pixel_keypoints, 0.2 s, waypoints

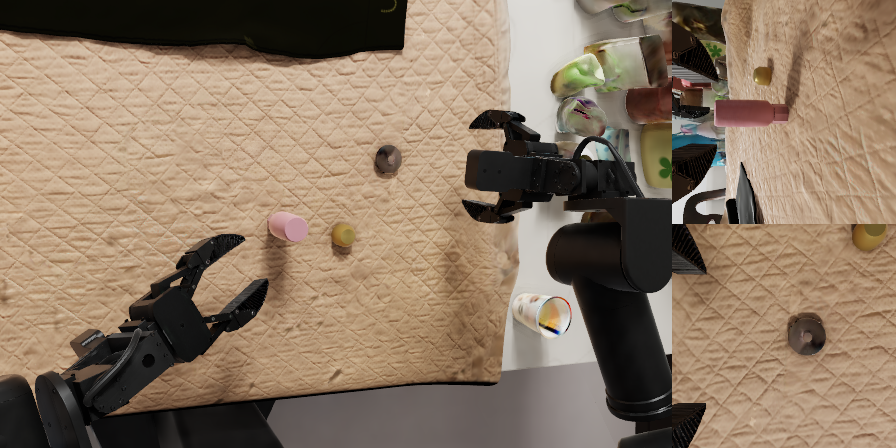R 201 -91 928, -41 -16 90, 7 -99 -14, 105. L -115 51 774, 55 -48 68, -44 -86 -26, 56. Camera 870, 37 10 -92

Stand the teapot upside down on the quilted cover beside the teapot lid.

R734438527655464508700373537 L343644499395519499425600501
